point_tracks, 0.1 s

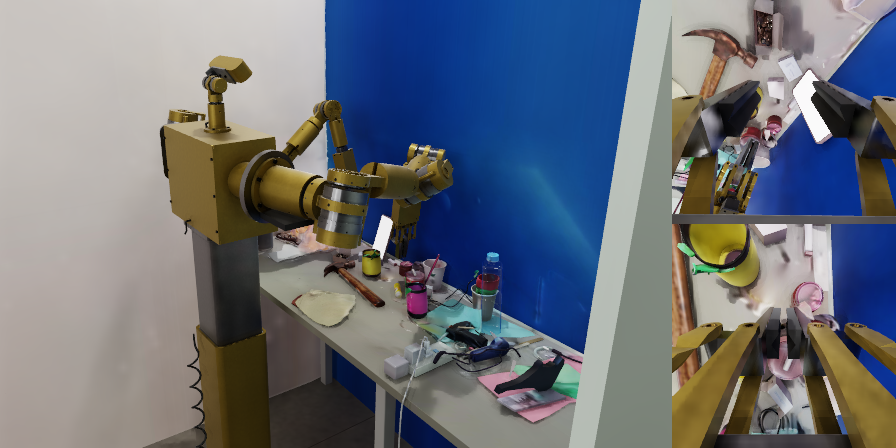R 219 97 2039, -4 83 56, 89 -23 40, 6. L 73 -42 2175, 23 95 22, 46 -30 84, 53. Camera 890, 0 -94 -34
0: (404.6, 223.5, 1.972)
1: (397.8, 254.0, 2.034)
2: (404.3, 252.0, 2.044)
10: (349.1, 180.1, 2.149)
11: (360.8, 209.5, 2.205)
12: (352.1, 215.3, 2.144)

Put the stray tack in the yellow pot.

0: (394.0, 210.2, 1.971)
1: (389.0, 240.3, 2.038)
2: (394.6, 239.3, 2.042)
10: (349.2, 179.5, 2.148)
11: (361.5, 208.8, 2.205)
12: (352.5, 214.9, 2.143)
